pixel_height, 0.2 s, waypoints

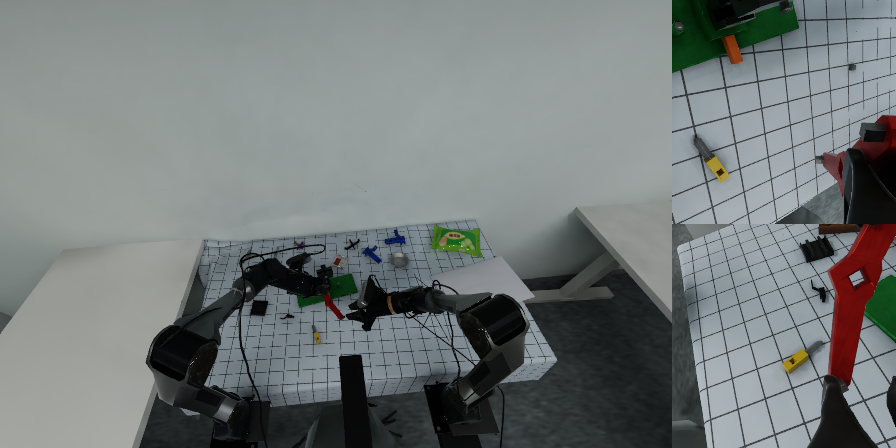R 25 812 352, -81 58 11, 27 20 94, 29. L -67 765 397, 59 79 15, 81 -58 -10, 10. Camera 984, -2 75 66, 100 3 0

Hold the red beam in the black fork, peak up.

R352311171500500500501 L320291223503501503490
